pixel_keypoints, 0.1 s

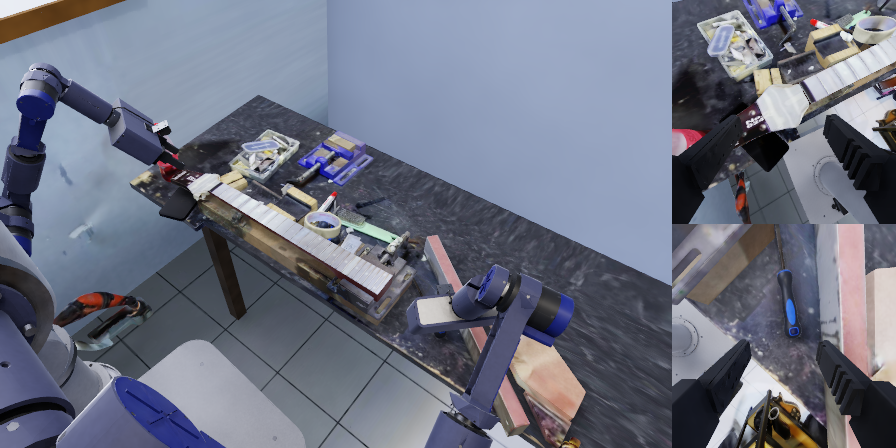R 197 183 810, 0 37 93, 99 -11 4, 48. L -364 -152 994, 57 39 72, 43 61 -67, 59. Camera 806, 0 -68 -74

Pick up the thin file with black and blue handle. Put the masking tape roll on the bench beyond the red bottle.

R628612529592645517623634524 L322362496368422497364399490
